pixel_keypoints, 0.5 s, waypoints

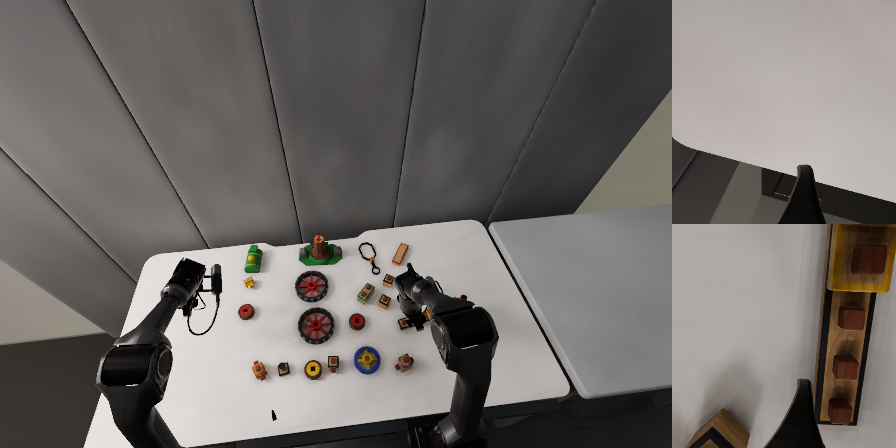R 237 281 994, 25 58 77, 23 74 -63, 53. L -437 212 942, -40 44 80, 19 90 -40, 44. Camera 1007, -3 -65 -76

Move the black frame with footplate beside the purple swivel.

R574621540572626538582661533 L353590500352626498352590502
